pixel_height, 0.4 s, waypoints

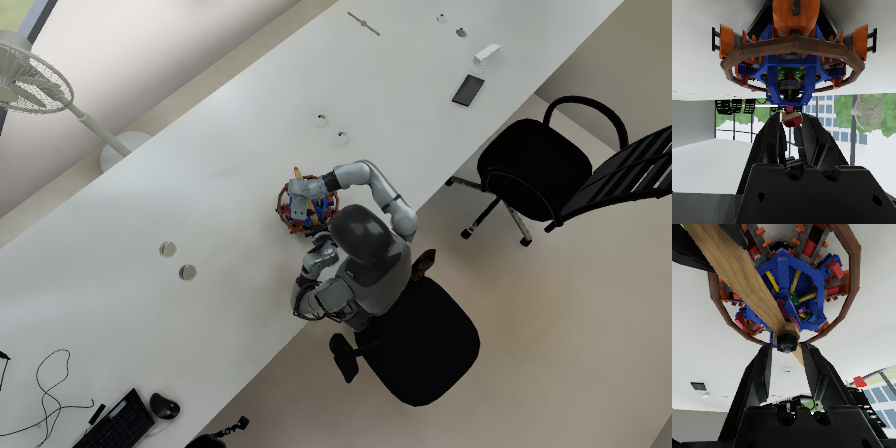R -110 1068 447, 3 96 27, -99 -1 16, 30. L -77 1091 361, -29 50 81, -94 0 -34, 22. Camera 1235, -1 95 30, 100 1 0

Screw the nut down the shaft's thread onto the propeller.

R306194167498501500501 L315220144500500500478
